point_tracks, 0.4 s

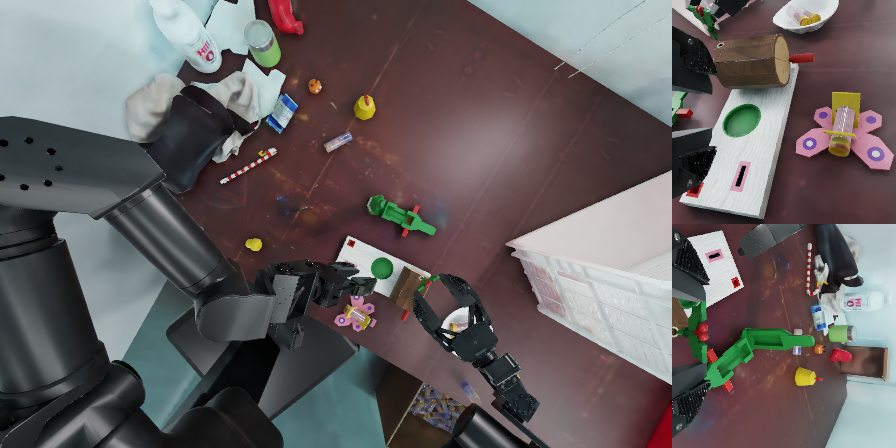R 206 134 645, -50 -75 44, 82 -57 -3, 55. L 60 120 676, 64 2 77, -71 -37 60, 31. Camera 778, 0 5 -100
0: (467.0, 334.4, 0.592)
1: (415.2, 294.2, 0.646)
2: (443.3, 275.2, 0.644)
10: (327.2, 282.8, 0.585)
11: (353.5, 270.4, 0.692)
12: (370.3, 281.0, 0.661)

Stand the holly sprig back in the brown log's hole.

0: (465.0, 331.9, 0.604)
1: (415.2, 292.0, 0.658)
2: (440.7, 274.8, 0.655)
10: (327.3, 282.8, 0.584)
11: (353.4, 270.3, 0.692)
12: (370.6, 281.2, 0.661)
